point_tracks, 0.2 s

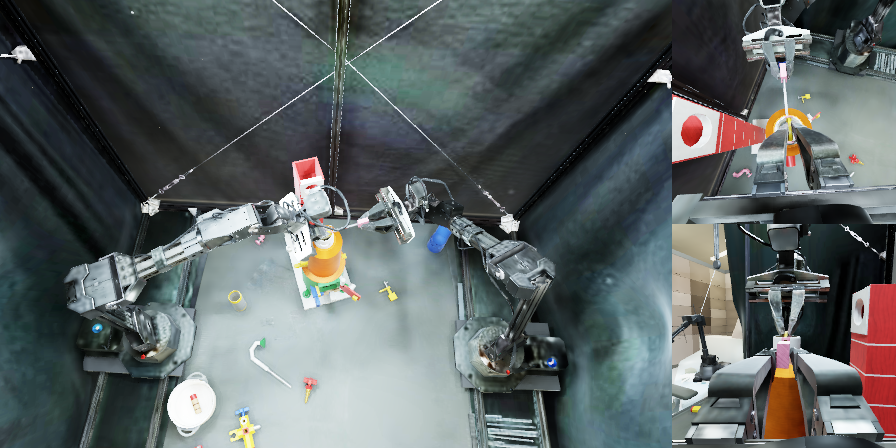R 68 -3 1007, -86 17 -48, -38 -84 38, 9. L -28 19 971, 64 13 76, 30 86 -41, 3. Camera 1226, 4 -44 -90
0: (402.5, 214.8, 1.064)
1: (366.3, 227.8, 1.001)
2: (361.4, 217.6, 1.012)
10: (286.6, 225.6, 0.880)
11: (325.6, 236.4, 0.966)
12: (322.7, 227.8, 0.975)

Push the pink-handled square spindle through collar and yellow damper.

0: (402.6, 214.6, 1.062)
1: (366.1, 227.5, 0.999)
2: (361.5, 218.1, 1.009)
10: (286.7, 225.6, 0.880)
11: (325.5, 235.8, 0.967)
12: (323.0, 228.4, 0.975)
